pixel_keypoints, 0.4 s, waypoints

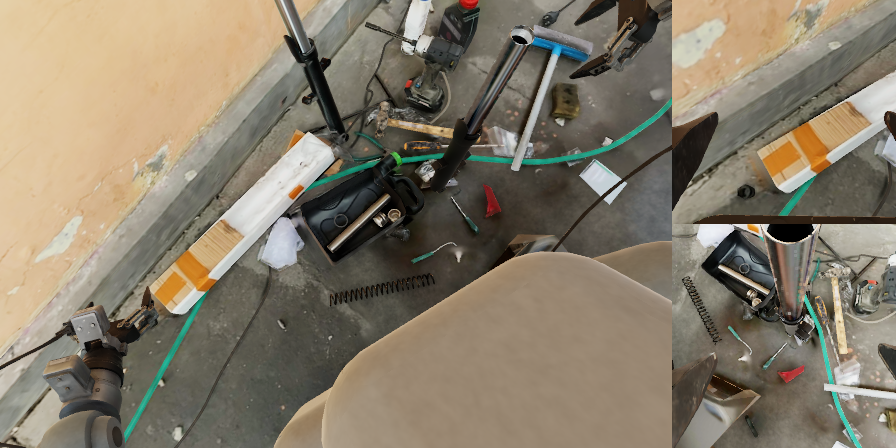R 366 -268 697, -42 17 89, 23 -93 29, 100. L -393 129 823, -20 -57 80, 96 -26 6, 101. Camera 1205, 0 -29 -96

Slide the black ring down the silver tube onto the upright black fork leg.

done
